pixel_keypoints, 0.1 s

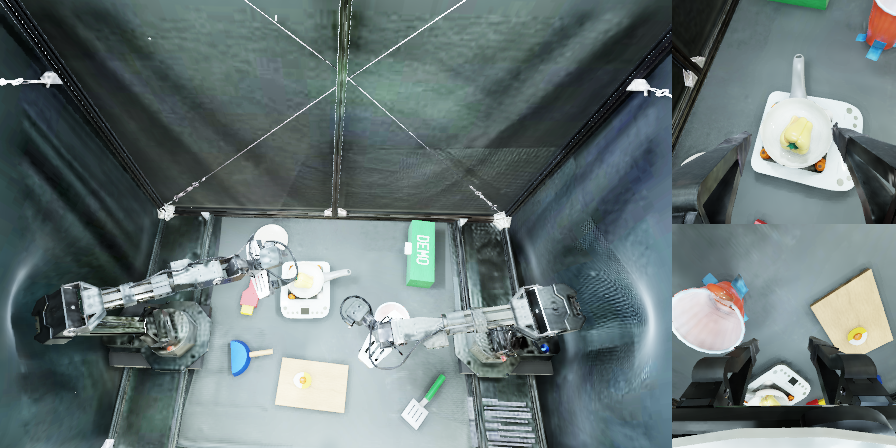R 102 323 1054, -17 39 91, -65 65 -40, 51. L -134 121 1099, 70 2 72, 29 91 -30, 61. Camera 1263, 3 -43 -90

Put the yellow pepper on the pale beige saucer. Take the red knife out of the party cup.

R559642482562656472543675481 L437559504464586520461544519
